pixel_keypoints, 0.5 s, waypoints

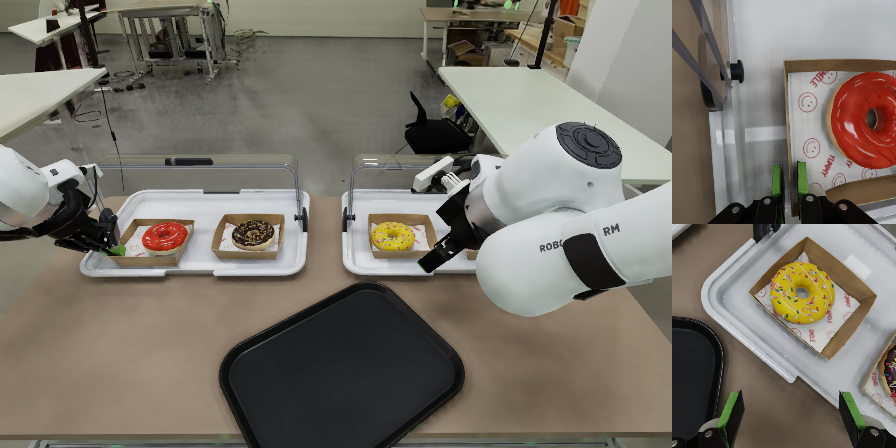R 190 53 696, -20 39 90, 75 -52 40, 87. L -463 57 788, 26 51 82, 96 -21 -18, 16. Camera 566, 1 -78 -62

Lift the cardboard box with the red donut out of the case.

L234497501286539504278542500
